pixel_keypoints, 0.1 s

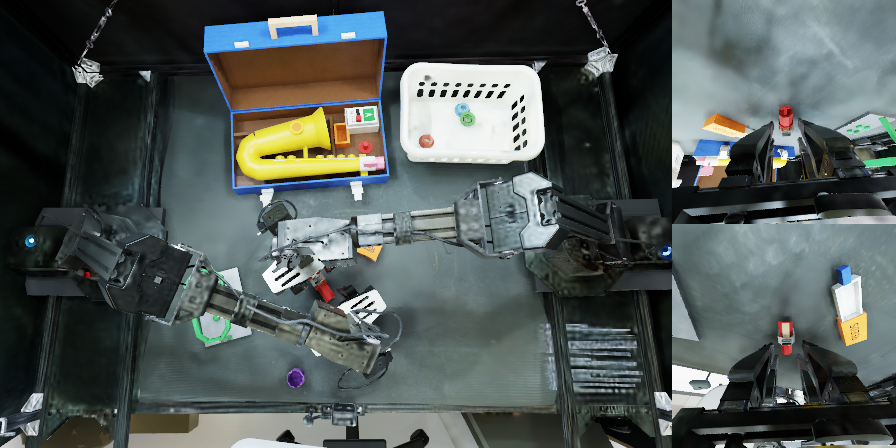R -39 103 807, 12 35 93, 82 -56 10, 43. L -11 145 810, -24 -16 96, -82 57 -11, 36. Camera 860, -2 -22 -98

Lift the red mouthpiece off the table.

R468553500468591500492566500 L509642518480621514505593515
